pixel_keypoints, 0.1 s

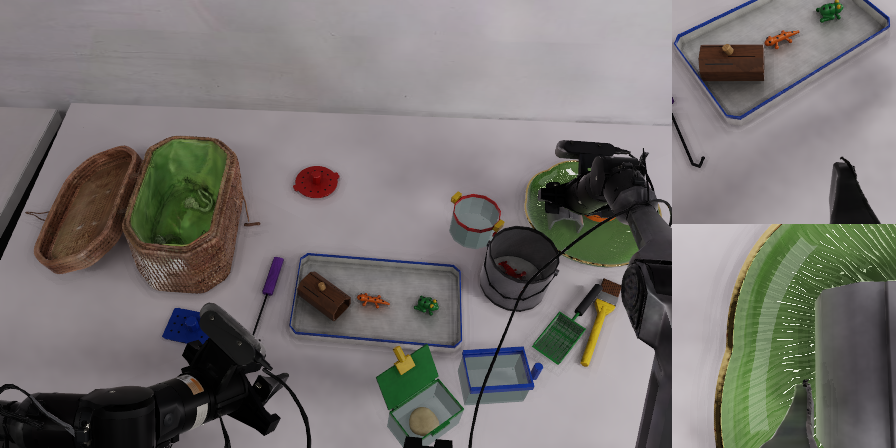R 420 -32 1169, 5 18 98, 99 8 -6, 66. L -85 183 811, 53 -4 85, 73 54 -43, 35. Camera 957, 0 -62 -78

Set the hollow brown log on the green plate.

R751439449696462451749461459 L365757500447738501419700499
